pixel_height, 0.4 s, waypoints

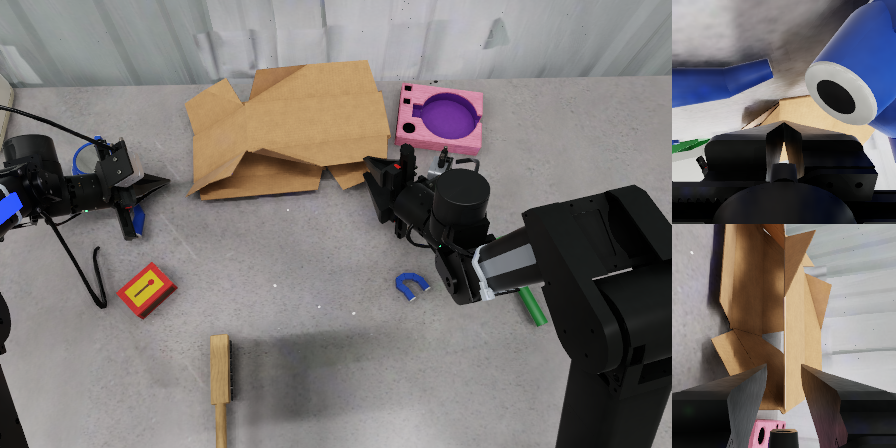R 60 626 354, -59 32 74, -5 -93 36, 29. L -280 702 368, 77 49 42, -37 -19 91, 0. Camera 740, 1 92 39, 100 -1 0

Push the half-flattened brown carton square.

R369170114500500500501 L181176029505503498500
